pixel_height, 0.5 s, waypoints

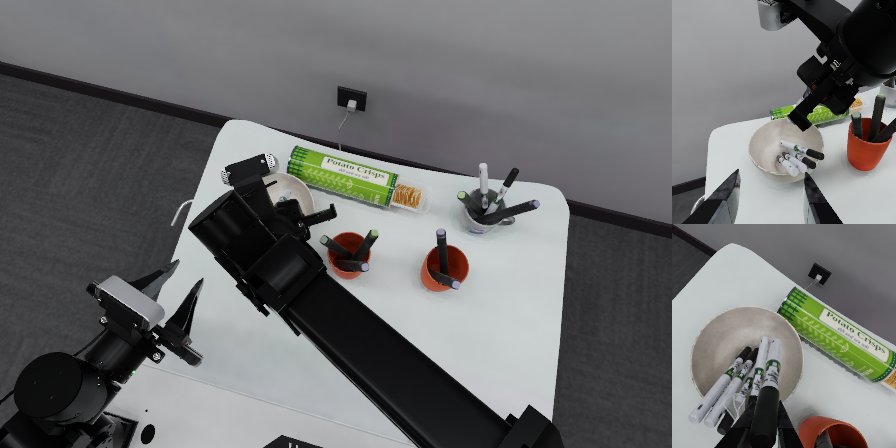R -83 592 226, -3 75 67, 95 -18 25, 12. L -202 567 124, 51 18 84, 84 9 -53, 39. Camera 780, 0 94 33, 100 0 0

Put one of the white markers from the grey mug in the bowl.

R284225132500500500488 L185277215500500501501
